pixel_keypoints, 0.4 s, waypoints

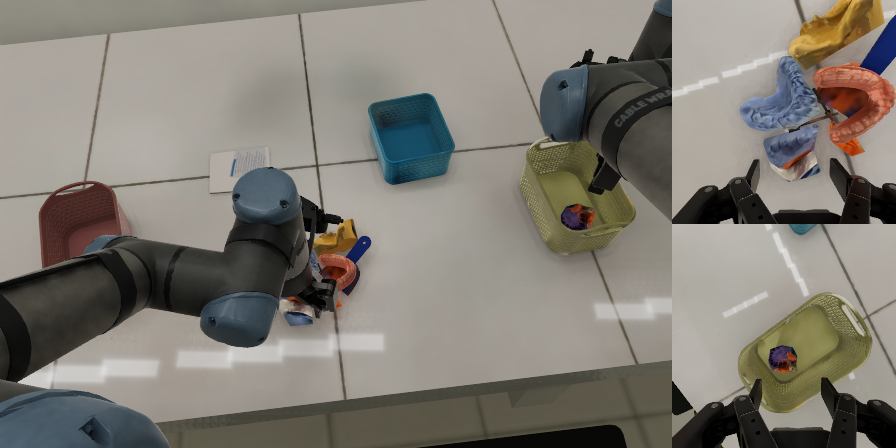R 401 -79 865, 5 53 85, 41 -78 47, 68. L -66 132 905, 5 53 85, 97 17 -16, 78. Camera 855, -4 -53 -85

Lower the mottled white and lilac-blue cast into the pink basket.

R772350477729466477741399483 L450572500476629504442619496
